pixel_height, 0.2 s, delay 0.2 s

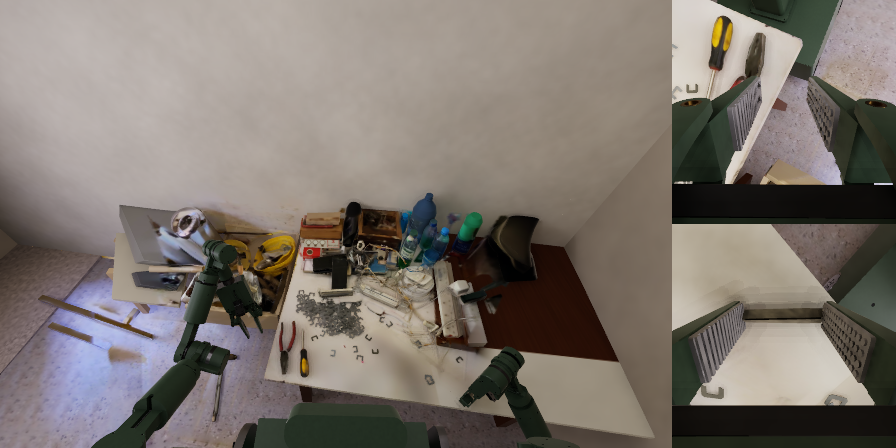R 478 1164 303, 0 100 0, -79 0 -61, 63. L -270 1043 472, 28 89 -36, -93 16 -34, 38. Camera 1185, 1 72 69, 100 -2 0

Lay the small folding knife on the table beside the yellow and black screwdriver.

R471393044500500500495 L254331141500500500501
